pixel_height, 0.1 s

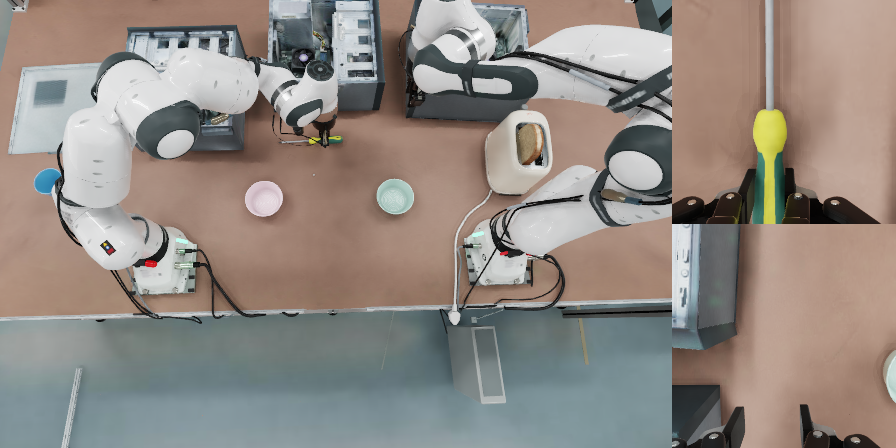R 222 903 619, 1 100 -1, 5 -1 -100, 44. L -27 1126 605, 0 100 0, -5 0 100, 24. Camera 1144, 1 97 26, 100 -1 0

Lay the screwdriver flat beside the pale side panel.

R410098241500500500501 L323135047500501500476
